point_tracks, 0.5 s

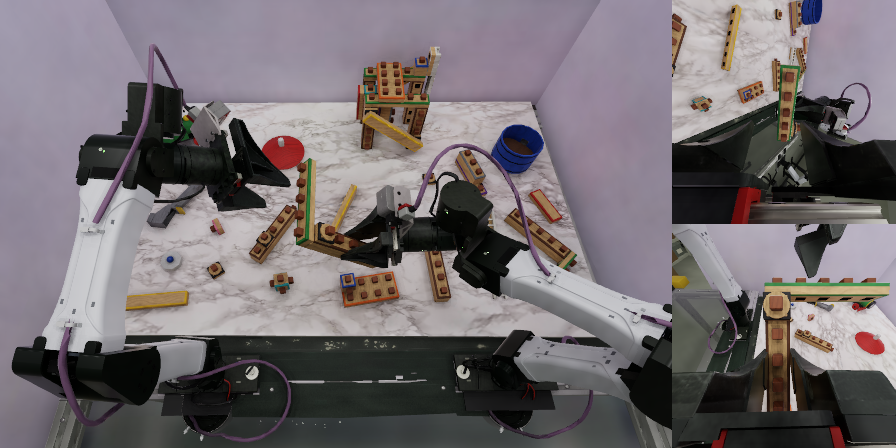R 21 39 662, -100 4 9, 0 -89 46, 31. L -111 -58 628, 72 -3 69, 62 -41 -67, 72. Camera 848, 0 -48 -88
0: (417.2, 243.4, 0.651)
1: (348.0, 259.7, 0.650)
2: (347.6, 232.9, 0.674)
10: (199.2, 186.9, 0.546)
11: (283.8, 175.5, 0.598)
12: (256.3, 201.7, 0.659)

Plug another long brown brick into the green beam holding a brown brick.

0: (417.4, 255.9, 0.655)
1: (349.0, 267.7, 0.654)
2: (348.0, 257.2, 0.664)
10: (206.4, 182.6, 0.558)
11: (286.8, 167.7, 0.614)
12: (259.5, 195.1, 0.674)
